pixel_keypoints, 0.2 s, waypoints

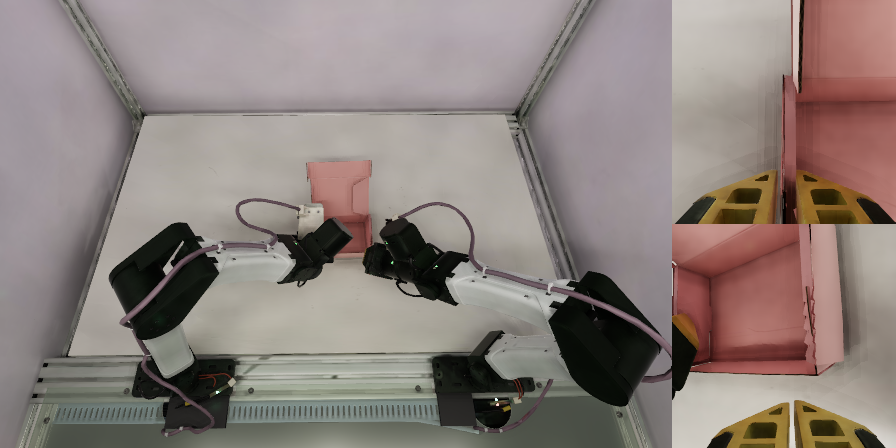R 78 78 865, -45 -5 89, 86 26 44, 0. L -58 35 915, -2 -24 97, 100 -1 2, 6. Camera 852, 0 -49 -87

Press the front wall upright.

R561565509523550500529553502 L474545500481521500473522500
